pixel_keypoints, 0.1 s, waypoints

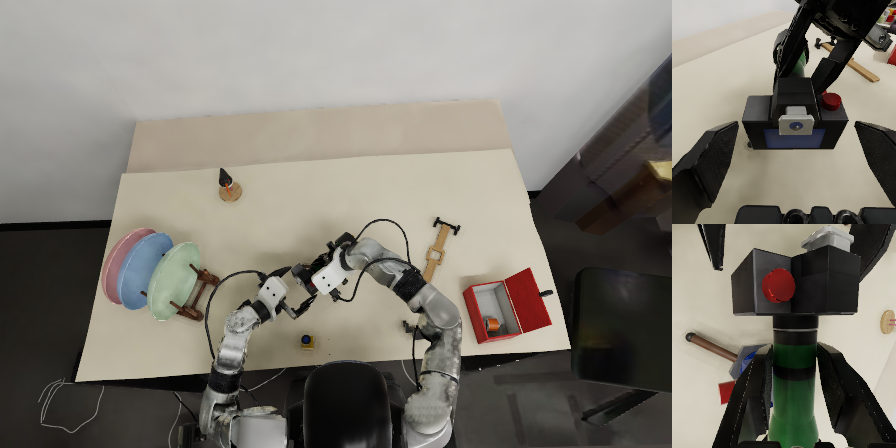R -39 105 962, -61 23 76, -57 -79 -22, 30. L -82 139 934, 69 -43 58, 68 66 -32, 84. Camera 1023, 1 -43 -90

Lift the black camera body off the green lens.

R516554500486572497482562504 L431626516486608516457561515
